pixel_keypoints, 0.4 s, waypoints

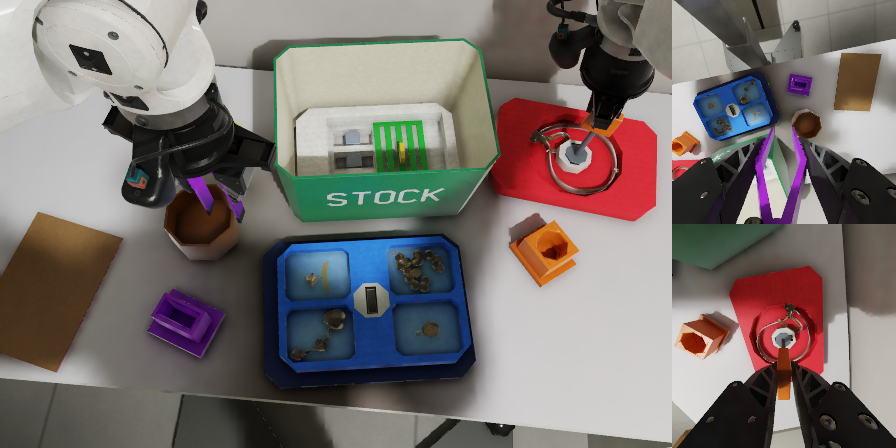R 351 -136 788, 15 45 88, 38 -85 36, 13. L -121 -38 592, 0 41 91, -96 -24 11, 42. Camera 787, 0 -40 -92

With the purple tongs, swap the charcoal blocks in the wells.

R790252500763355503767338497 L450212568432325554485335561
